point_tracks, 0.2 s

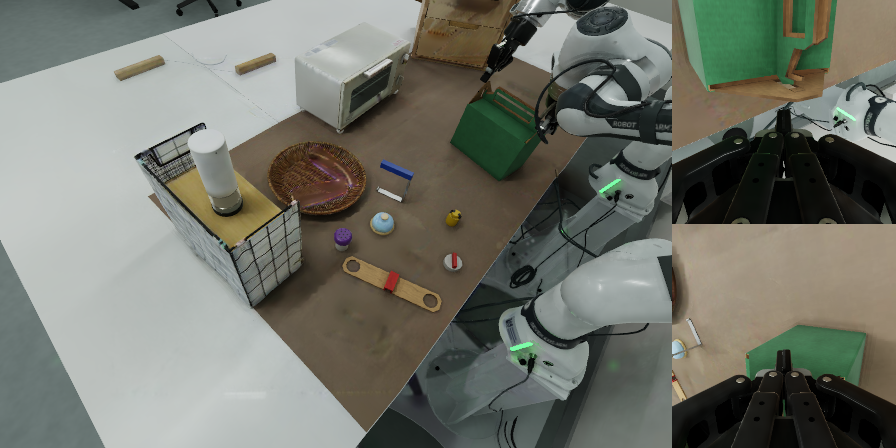R 457 -448 982, -46 71 53, 68 -10 73, 0. L 573 -251 854, 35 29 89, 74 -67 -7, 0. Camera 716, 6 -57 -82
0: (515.1, 37.7, 0.919)
1: (484.3, 76.8, 0.975)
2: (486.6, 78.4, 0.990)
10: (564.4, 101.2, 0.747)
11: (554.4, 127.0, 0.853)
12: (548.5, 132.2, 0.854)

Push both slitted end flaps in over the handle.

0: (515.4, 37.7, 0.918)
1: (484.5, 76.9, 0.973)
2: (486.7, 78.4, 0.988)
10: (564.4, 101.2, 0.747)
11: (554.5, 127.0, 0.853)
12: (548.6, 132.2, 0.854)
